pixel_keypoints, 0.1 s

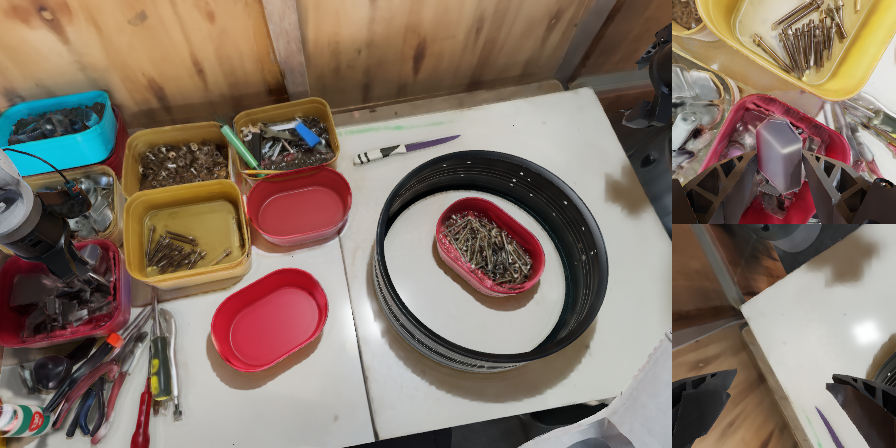R 457 -209 675, 7 0 100, -33 94 2, 79. L -399 57 679, -1 42 91, 66 68 -31, 34. Camera 775, 0 -42 -91

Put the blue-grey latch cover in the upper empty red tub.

R849255500804256500783342500 L246519490291572499284558484
